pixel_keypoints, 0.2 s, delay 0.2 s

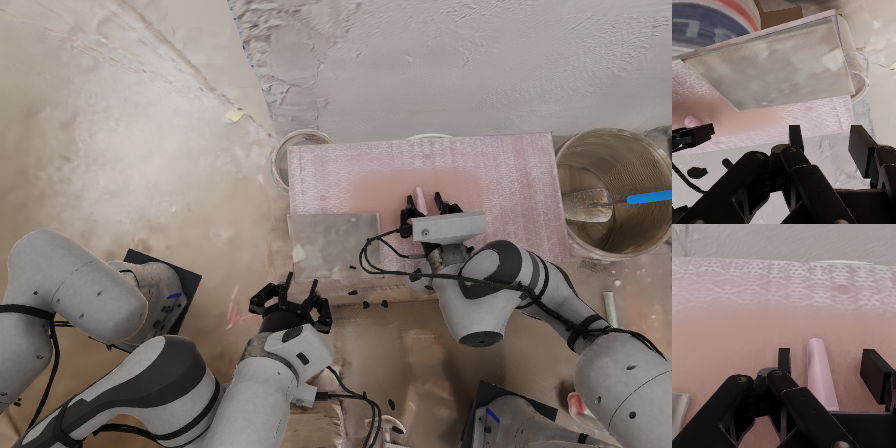R 189 -53 934, -12 -70 70, 99 -11 6, 57. L -61 107 775, 15 -49 86, -96 -28 1, 42. Camera 1242, 4 -18 -98

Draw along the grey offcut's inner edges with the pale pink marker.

R619533433584472440617466440 L449659500448582500483598500
